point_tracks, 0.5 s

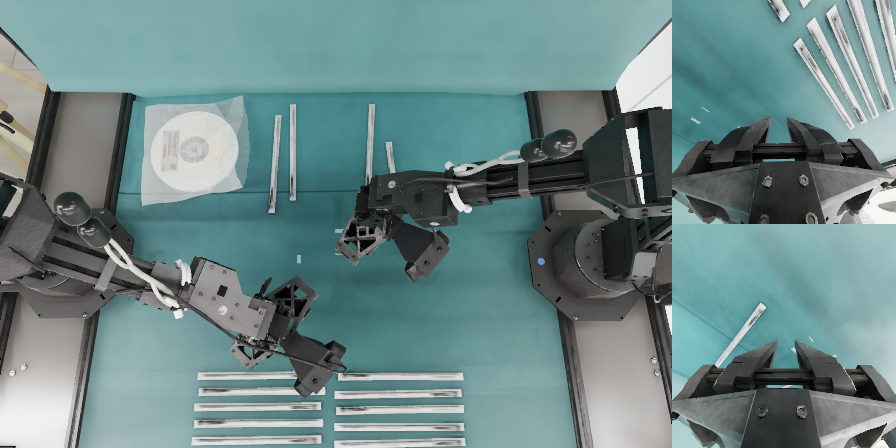R 63 19 768, 0 28 96, -67 71 -21, 26. L -91 167 728, 3 25 97, -66 73 -17, 25. Camera 796, -1 -29 -96
0: (376.5, 214.0, 0.653)
1: (378.5, 225.2, 0.773)
2: (362.1, 243.2, 0.763)
10: (271.5, 318.0, 0.612)
11: (274.6, 330.4, 0.724)
12: (292.6, 310.3, 0.732)

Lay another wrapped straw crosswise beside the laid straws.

0: (384.2, 176.7, 0.670)
1: (388.8, 197.2, 0.788)
2: (369.5, 211.7, 0.779)
10: (311.0, 295.9, 0.614)
11: (306.5, 308.1, 0.728)
12: (327.4, 291.0, 0.734)
